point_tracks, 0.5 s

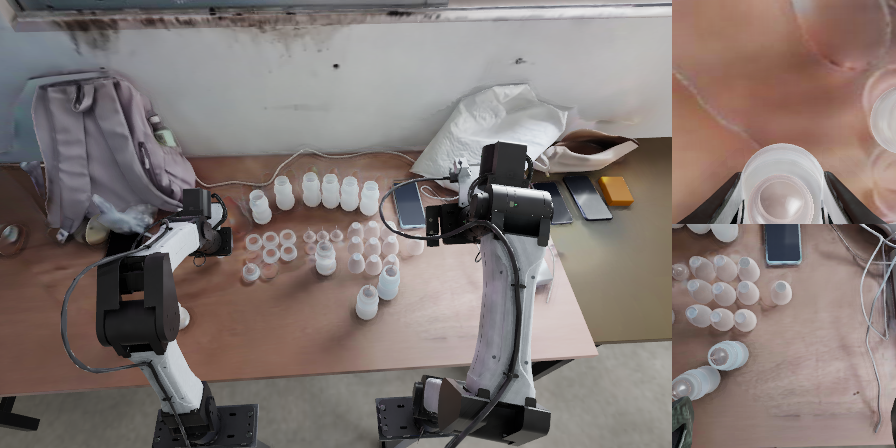R 222 6 722, 1 8 100, 100 -5 0, 98. L -300 57 1027, -2 18 98, 100 -6 3, 38. Camera 933, -1 -55 -83
0: (482.5, 221.1, 0.603)
1: (426.1, 228.9, 0.722)
2: (491.3, 225.3, 0.722)
10: (205.1, 239.6, 0.908)
11: (230.6, 245.4, 1.027)
12: (208.0, 246.7, 1.026)

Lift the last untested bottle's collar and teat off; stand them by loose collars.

0: (482.4, 221.1, 0.603)
1: (426.0, 228.7, 0.722)
2: (491.2, 225.2, 0.722)
10: (210.2, 243.9, 0.929)
11: (233.8, 248.9, 1.047)
12: (213.6, 249.9, 1.046)
